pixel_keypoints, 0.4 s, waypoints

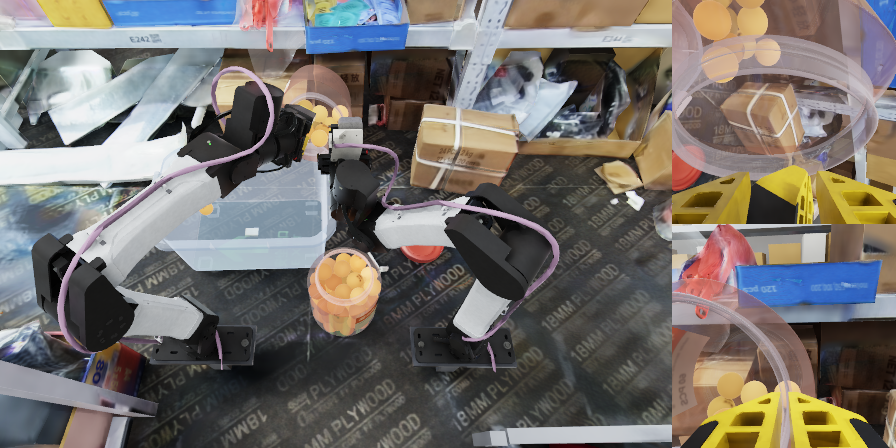R 14 -187 789, -2 -91 42, 100 -2 1, 3. L -58 -182 758, 44 -39 81, 31 -78 -54, 34. Camera 1011, 0 -50 -86

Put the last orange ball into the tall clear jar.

R509437499503360500512360499 L405408481446368495433413496
